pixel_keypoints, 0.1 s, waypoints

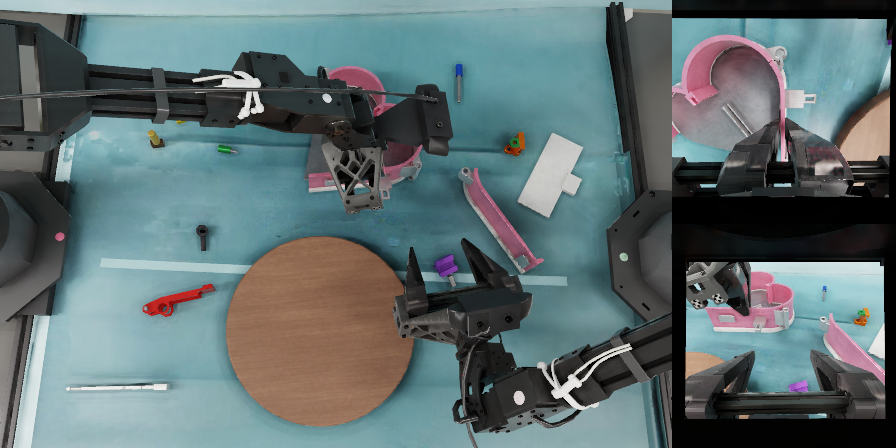R 132 34 757, -19 -84 52, 98 -16 9, 65. L 40 -72 814, 22 23 95, 11 96 -26, 3. Camera 815, 4 -27 -96

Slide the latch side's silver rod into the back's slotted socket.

R631671500569548499636531500 L512370499530427500528409499
